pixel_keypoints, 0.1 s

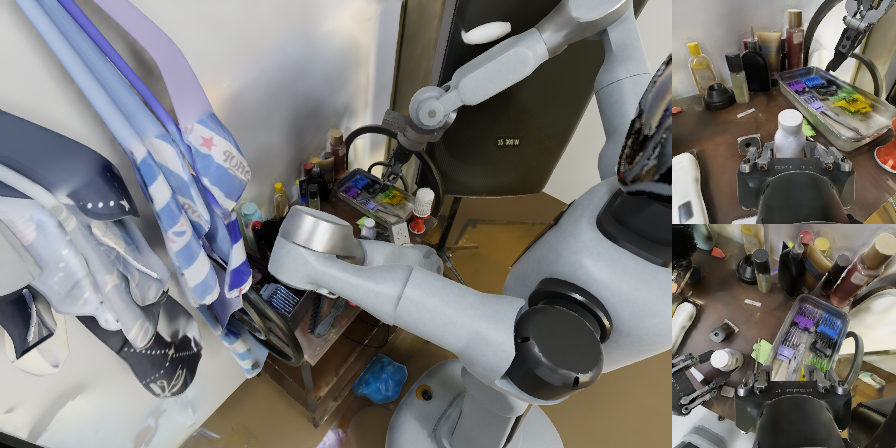R 139 -115 1116, -27 52 81, 26 -77 58, 47. L 96 30 1121, -29 -22 93, 93 -28 23, 43. Camera 917, 0 -64 -77

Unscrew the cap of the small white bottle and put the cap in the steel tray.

R555404490538456490539434486 L549533500540514499525520502
